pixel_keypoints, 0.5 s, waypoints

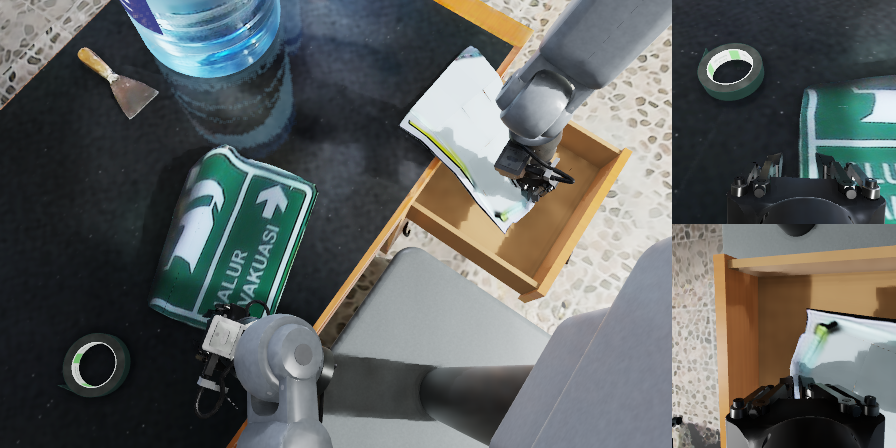R 371 -46 970, 33 41 85, -77 -40 49, 9. L -212 166 809, -56 6 83, 30 -91 28, 39. Camera 1247, 0 -27 -96

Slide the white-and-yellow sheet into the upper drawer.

R720472553709504563699497554 L403765358378689374355754372
